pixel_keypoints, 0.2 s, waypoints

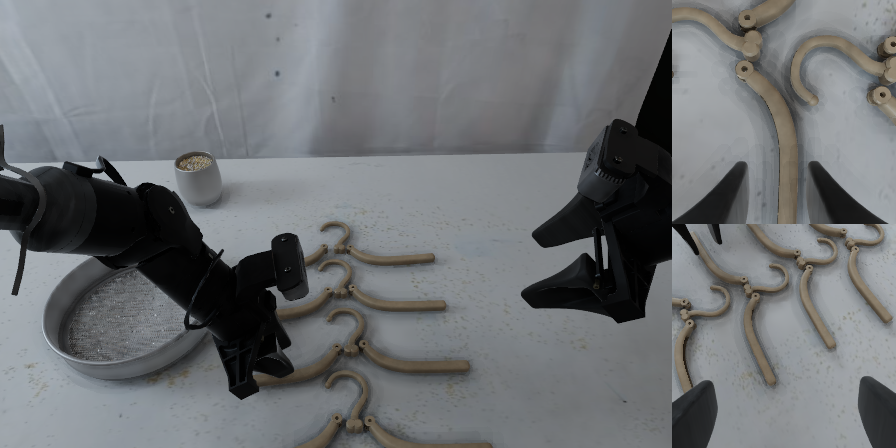R 195 37 425, -58 39 72, 41 -63 67, 78. L -63 147 515, 46 66 59, 16 59 -79, 29. Camera 485, -1 -77 -64

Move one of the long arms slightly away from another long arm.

R851481500701620495712506503 L377510509443638504440589511
